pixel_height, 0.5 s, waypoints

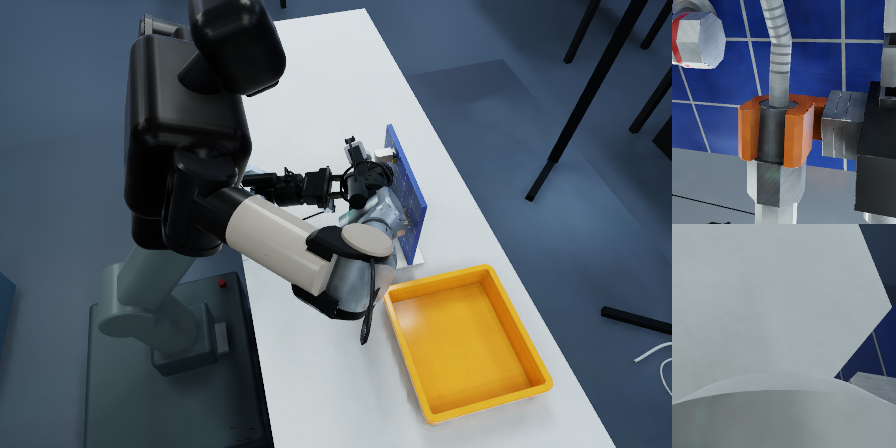R 73 841 774, 0 45 90, 92 -34 17, 20. L 22 928 799, 96 -24 -13, 9 -15 98, 39. Camera 1114, 0 81 59, 100 0 0

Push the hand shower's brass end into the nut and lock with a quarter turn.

R367171271500500500480 L357188193491475499501
